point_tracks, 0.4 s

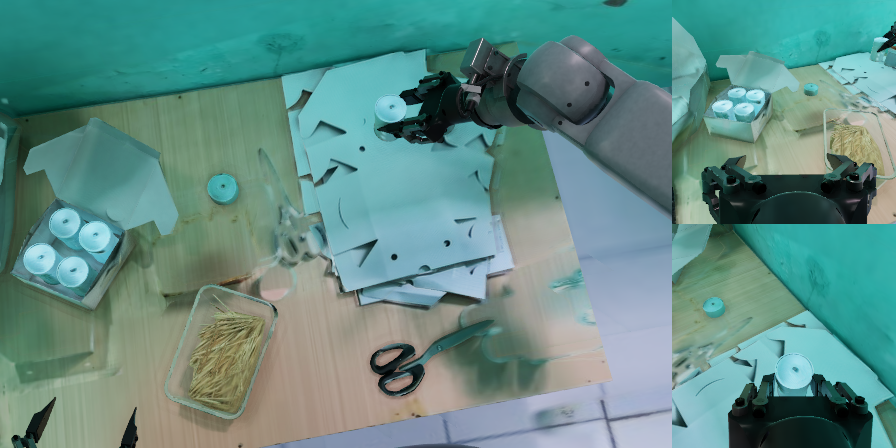R 74 -149 1133, -60 1 80, 37 -88 29, 40. L -289 218 984, 9 -60 80, 99 12 -2, 97. Camera 1128, 0 -31 -95
0: (450.7, 105.3, 1.037)
1: (381.5, 135.0, 1.125)
2: (396.9, 98.2, 1.142)
10: (58.7, 491.8, 0.888)
11: (142.7, 411.9, 0.983)
12: (46.8, 399.7, 0.985)

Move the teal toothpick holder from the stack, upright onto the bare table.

0: (489.5, 120.7, 1.019)
1: (417.4, 145.8, 1.108)
2: (429.8, 115.1, 1.122)
